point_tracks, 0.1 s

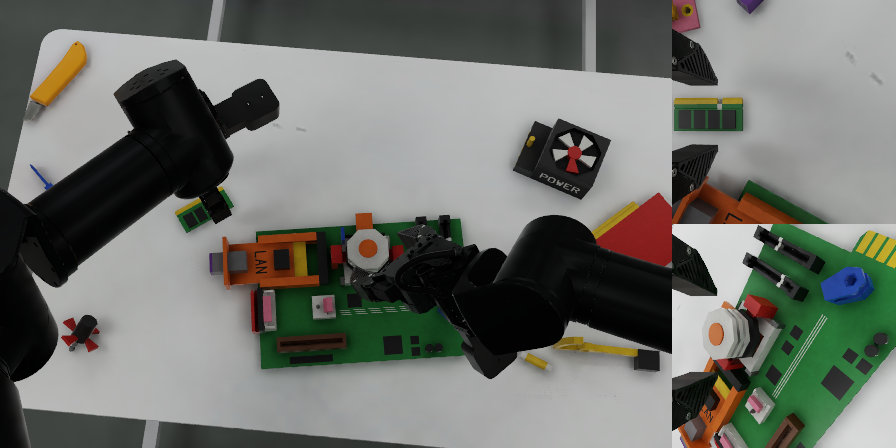R 62 44 1089, -31 -11 94, -78 60 -19, 69. L -182 -43 1175, 2 29 96, 52 82 -26, 55. Camera 1158, 0 -31 -95
0: (420.3, 272.4, 0.975)
1: (408.8, 237.4, 1.097)
2: (356.9, 278.1, 1.080)
10: (192.9, 163.2, 1.061)
11: (220.7, 215.0, 1.166)
12: (195.8, 172.6, 1.185)

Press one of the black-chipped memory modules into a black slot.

0: (420.3, 272.4, 0.975)
1: (409.1, 237.1, 1.097)
2: (356.7, 278.3, 1.080)
10: (194.3, 164.9, 1.069)
11: (221.2, 216.4, 1.174)
12: (196.4, 174.9, 1.193)
